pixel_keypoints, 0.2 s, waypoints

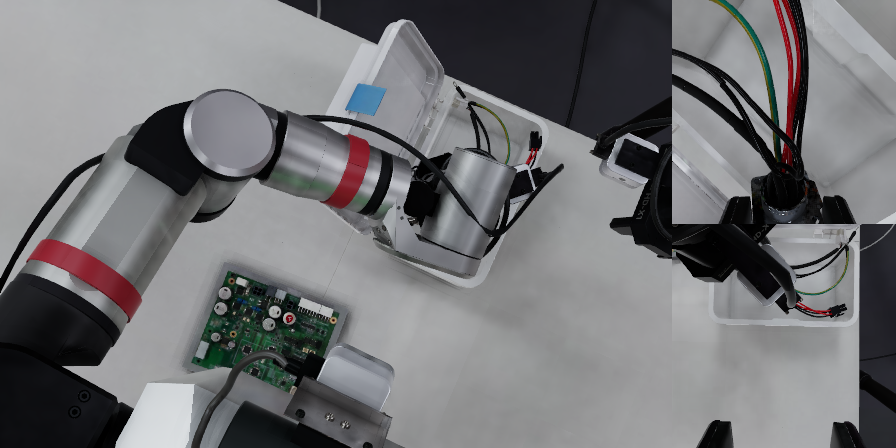R 327 -26 868, -34 -1 94, 41 -90 15, 52. L 138 -29 1035, 6 -9 99, 31 95 7, 35. Camera 1166, 0 -16 -99

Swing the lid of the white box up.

R874460500786512500812418500 L612479503608481501604459504
